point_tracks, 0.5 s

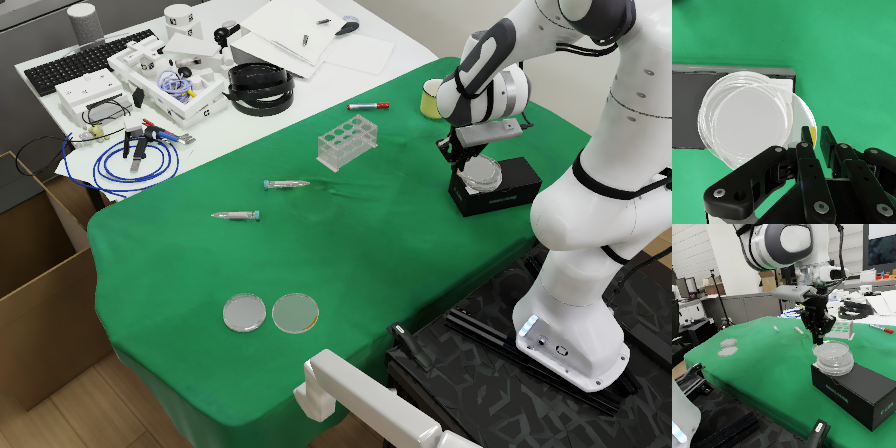R 293 -138 1384, -2 68 73, -96 20 -21, 15. Camera 1053, 1 -68 -74
0: (467.1, 126.4, 1.296)
1: (464.5, 165.3, 1.387)
2: (451.2, 167.9, 1.380)

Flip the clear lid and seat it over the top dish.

0: (467.8, 126.8, 1.294)
1: (466.8, 165.4, 1.386)
2: (450.2, 168.7, 1.377)
